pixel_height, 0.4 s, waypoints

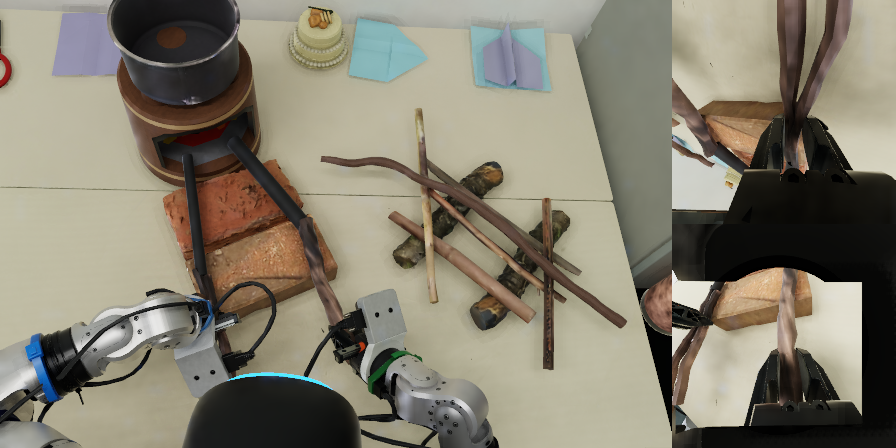R 65 790 241, -49 60 63, 87 28 41, 18. L -105 791 242, 21 95 25, -92 27 -28, 16. Camera 847, 7 89 45, 100 -7 0

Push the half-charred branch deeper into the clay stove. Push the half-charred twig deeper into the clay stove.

R339324061501500501482 L215322060500500500484
